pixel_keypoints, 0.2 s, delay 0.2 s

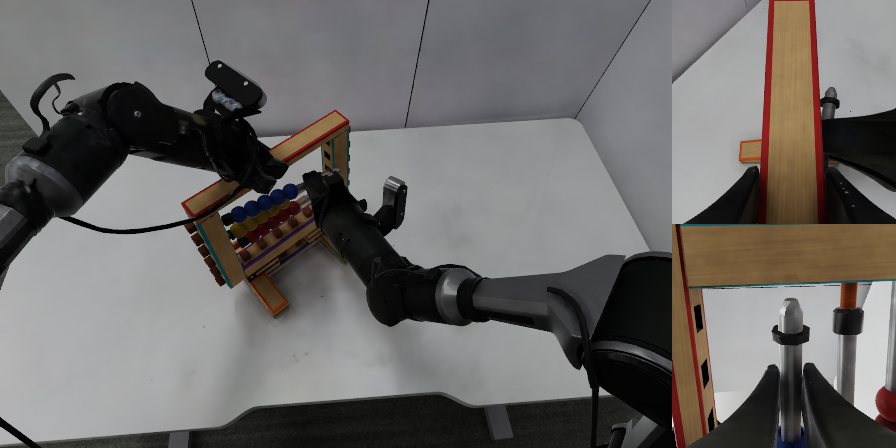R -32 -60 626, -49 -66 57, 6 62 78, 10. L -89 -85 574, 51 5 86, 65 63 -42, 31. Camera 704, -1 -54 -84

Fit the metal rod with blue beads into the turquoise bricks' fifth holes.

R519524500475434506477448494 L365379502439415513429402491
